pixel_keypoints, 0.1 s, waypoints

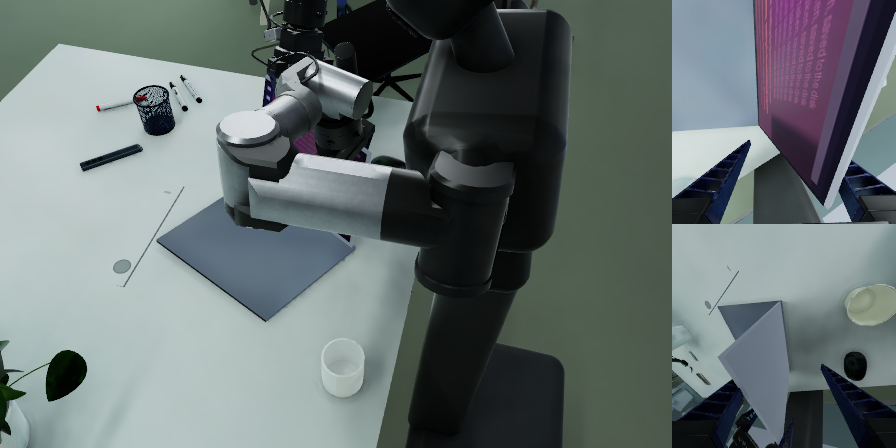R -87 -277 1310, -19 85 50, 72 -22 66, 98. L 22 -104 1209, 8 39 92, 62 -74 26, 98. Camera 1047, 0 -65 -76

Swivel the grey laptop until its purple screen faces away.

R483232501454317503491311498 L505391488528411487491467489
